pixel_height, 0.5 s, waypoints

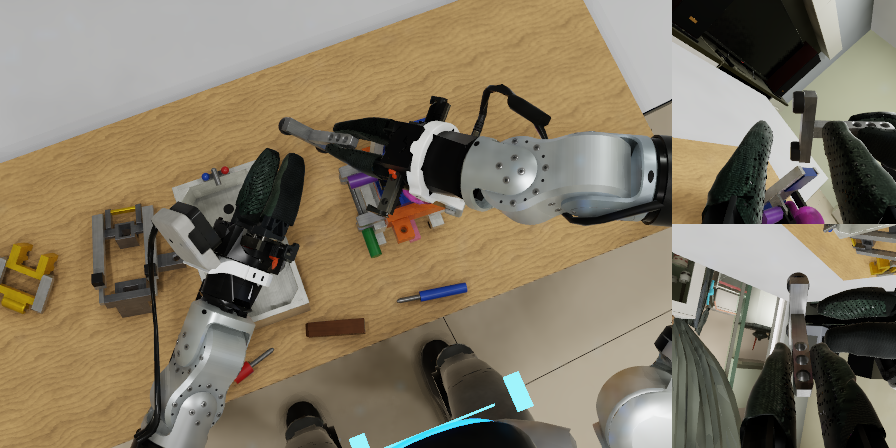R 6 677 257, -75 53 39, -35 17 -92, 10. L -49 713 247, 35 -17 92, 60 -72 -35, 29. Camera 951, 0 97 26, 100 0 0

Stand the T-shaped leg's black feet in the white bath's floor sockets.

R269178174460554492490 L098265259509436498501
